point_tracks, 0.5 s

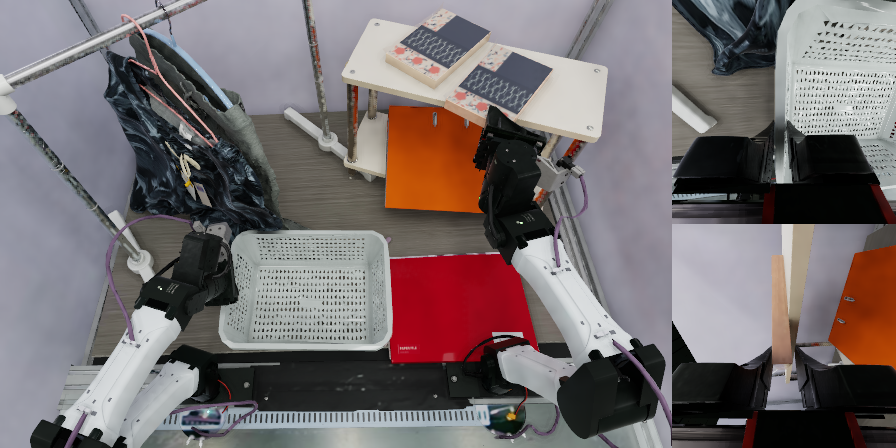R 291 -190 803, 34 -79 51, 0 55 84, 32. L -225 141 932, 11 -6 99, 99 -8 -12, 16. Camera 961, -3 -51 -86
0: (482.2, 167.8, 0.741)
1: (497.5, 110.4, 0.781)
2: (489.0, 131.5, 0.825)
10: (208.9, 302.9, 0.813)
11: (239.4, 289.1, 0.930)
12: (223.4, 290.1, 0.934)

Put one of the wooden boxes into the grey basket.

0: (483.5, 165.1, 0.734)
1: (496.2, 114.2, 0.788)
2: (492.9, 122.4, 0.804)
10: (208.8, 303.0, 0.813)
11: (235.8, 289.4, 0.931)
12: (226.9, 290.0, 0.933)
